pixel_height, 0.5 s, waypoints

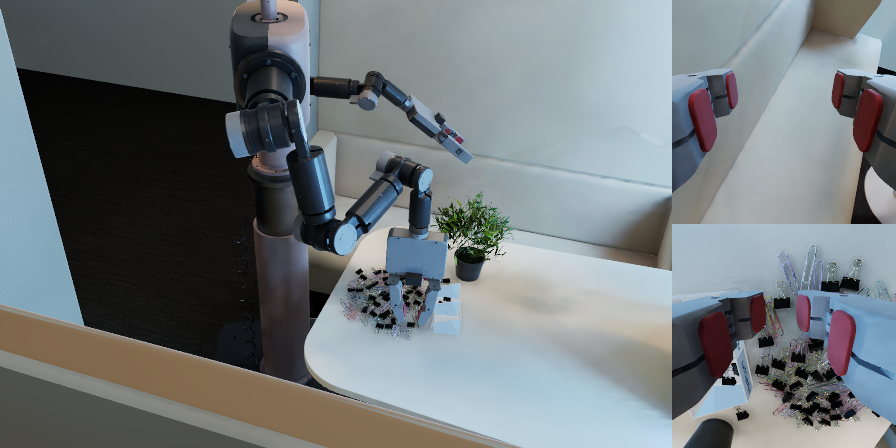R 197 1246 1391, 0 100 -1, -97 0 23, 38. L 440 1175 2164, 76 65 5, 5 2 -100, 105. Base. Camera 1276, 0 56 83, 100 0 0

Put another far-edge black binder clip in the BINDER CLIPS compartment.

R412319025501498500499 L464150101500500500499 B500500500
